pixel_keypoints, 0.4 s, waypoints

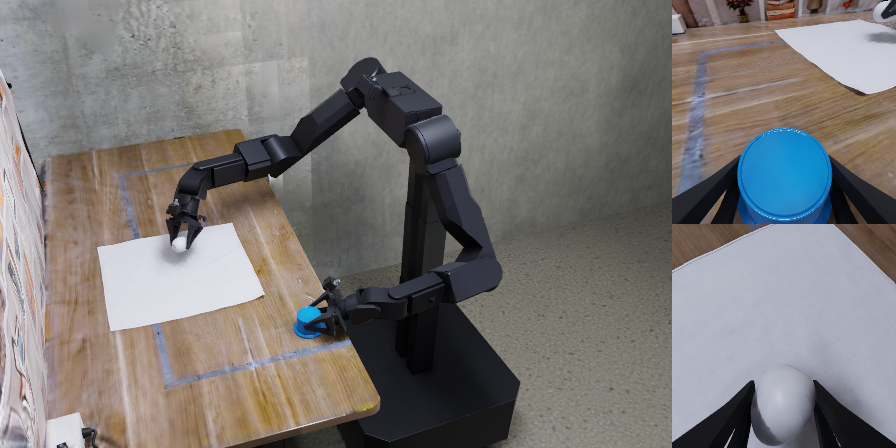R -443 56 1987, -19 98 -8, -97 -17 20, 44. L -67 240 1786, -94 25 23, 5 -57 82, 63. Base. Camera 1243, 0 -83 -56

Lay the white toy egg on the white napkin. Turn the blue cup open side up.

R350489510352552512335549511 L518624500475626498473654502 B499500500
